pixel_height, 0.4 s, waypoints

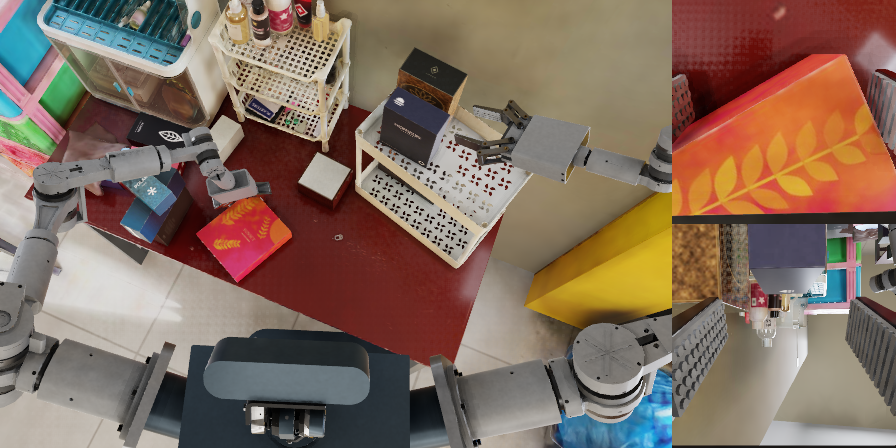R 246 872 498, -78 37 50, -54 -1 -84, 61. L -232 1315 526, 6 98 17, 97 -10 23, 80. Camera 1334, 0 94 33, 100 0 0

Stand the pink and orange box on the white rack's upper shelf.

R469125462500500500502 L250209019500501500501
